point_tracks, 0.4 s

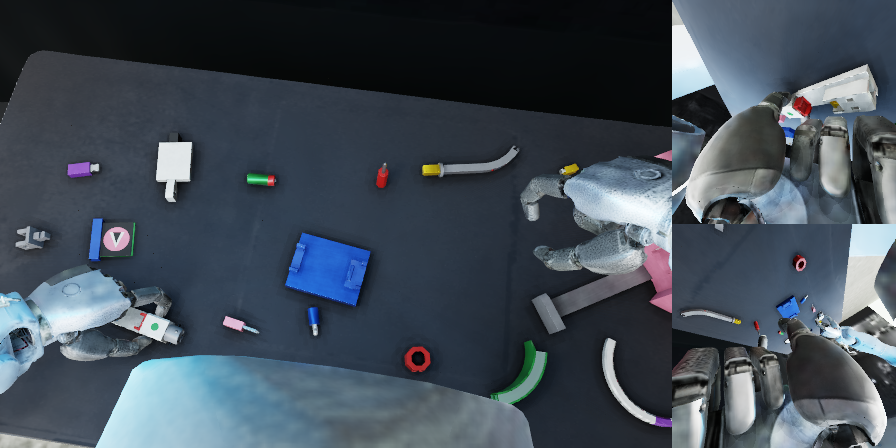R 224 11 580, -27 38 89, 0 92 -39, 32, tips -54 -73 198, -51 -112 199, -27 -76 98, -7 -80 92, 11 -87 83. L -263 146 751, 36 43 83, 34 -89 31, 28, tips -47 78 196, -48 116 197, -22 76 100, -3 78 94, 16 85 83. Camera 773, 0 -33 -94
0: (622.1, 185.6, 0.473)
1: (536.7, 212.3, 0.590)
2: (543.7, 256.2, 0.569)
3: (-0.054, -0.073, 0.198)
4: (-0.051, -0.112, 0.199)
5: (-0.027, -0.076, 0.098)
6: (-0.007, -0.080, 0.092)
7: (0.011, -0.087, 0.083)
10: (87.2, 300.3, 0.652)
11: (158.3, 310.8, 0.759)
12: (143.2, 342.8, 0.744)
13: (-0.047, 0.078, 0.196)
14: (-0.048, 0.116, 0.197)
15: (-0.022, 0.076, 0.100)
16: (-0.003, 0.078, 0.094)
17: (0.016, 0.085, 0.083)

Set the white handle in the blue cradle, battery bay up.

0: (621.8, 185.5, 0.473)
1: (536.6, 212.3, 0.590)
2: (543.6, 256.3, 0.570)
10: (78.1, 296.5, 0.629)
11: (148.2, 317.4, 0.731)
12: (141.6, 331.2, 0.725)
